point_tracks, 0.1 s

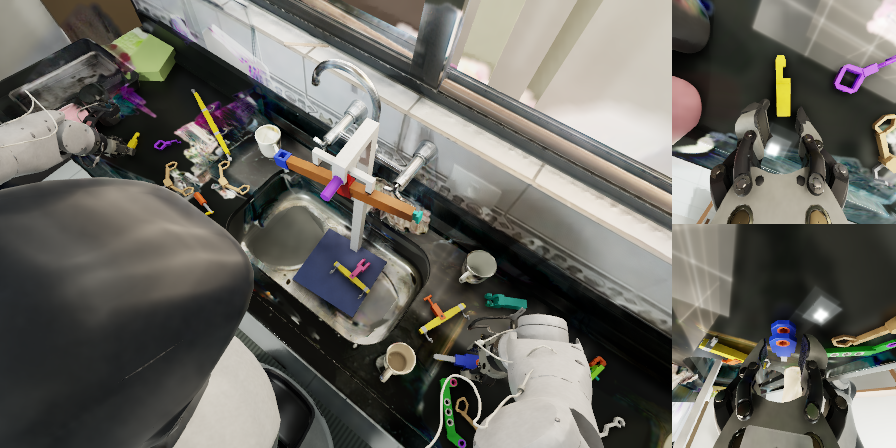R 309 315 858, -17 42 89, -17 88 -45, 47. L -635 -224 1138, 11 -4 99, 97 20 -9, 33. Camera 931, 0 -45 -89
0: (501.2, 356.7, 0.751)
1: (471.8, 347.2, 0.873)
2: (471.6, 377.8, 0.843)
10: (96.9, 143.3, 1.018)
11: (134.2, 151.7, 1.135)
12: (118.0, 148.4, 1.140)

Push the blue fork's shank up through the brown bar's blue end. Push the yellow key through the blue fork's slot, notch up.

0: (499.7, 356.9, 0.756)
1: (470.7, 347.7, 0.878)
2: (470.4, 377.5, 0.849)
10: (98.5, 143.5, 1.024)
11: (135.6, 151.4, 1.140)
12: (119.7, 148.4, 1.145)
